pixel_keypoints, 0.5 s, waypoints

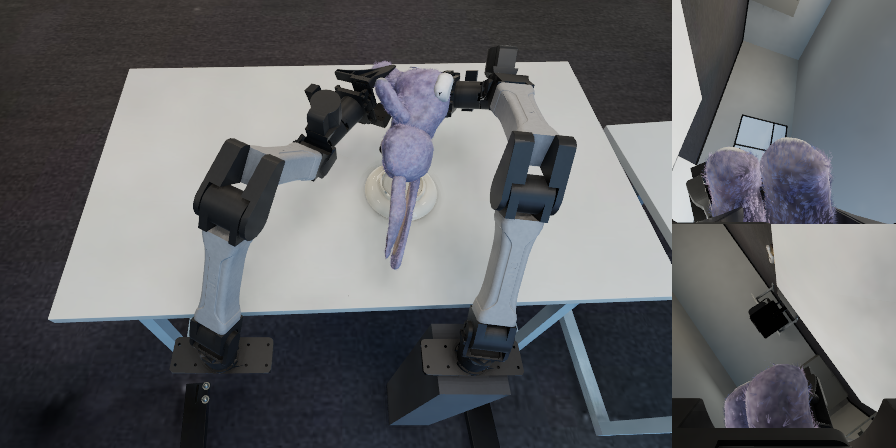R 162 -280 876, -92 -15 37, 1 91 41, 43. L 123 -292 845, 63 -72 29, -31 -58 -75, 74. Camera 846, 1 -51 -86

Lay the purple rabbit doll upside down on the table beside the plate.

R635310485579302507578316487 L505368490534282488545336490
